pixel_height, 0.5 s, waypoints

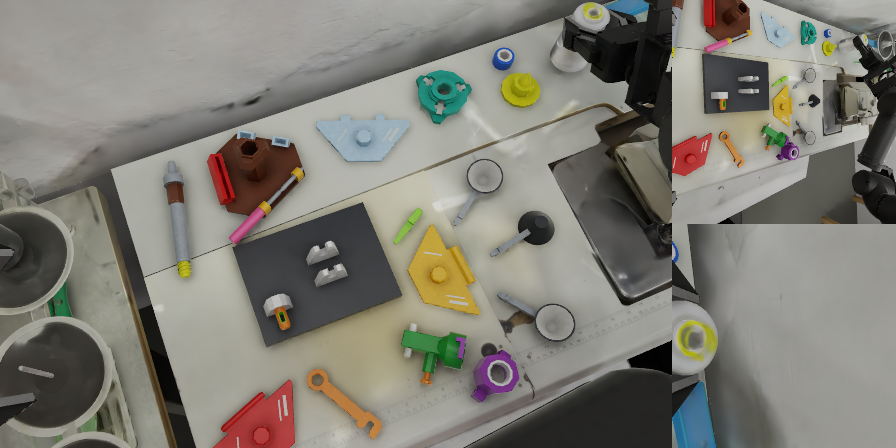R 358 702 559, -21 50 84, 97 1 24, 53. L -231 463 86, 67 70 22, 31 0 -95, 107. Camera 799, 0 94 35, 100 0 0

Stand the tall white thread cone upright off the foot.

R584028092499499500459 L037326337500500500500
